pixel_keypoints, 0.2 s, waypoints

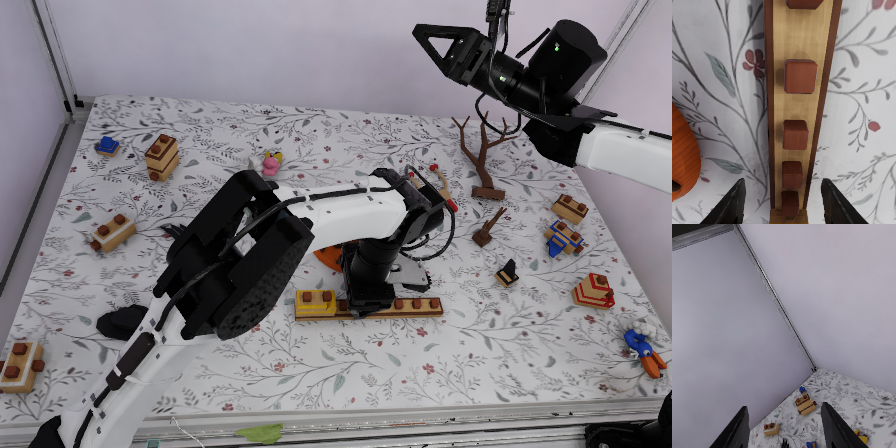R 122 -267 657, -86 -50 5, 22 -29 93, 53. L 34 126 773, -18 63 76, 14 78 -61, 53. Camera 699, 15 -62 -77

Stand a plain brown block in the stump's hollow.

R661279500585214497587221503 L521496448516600452498541453
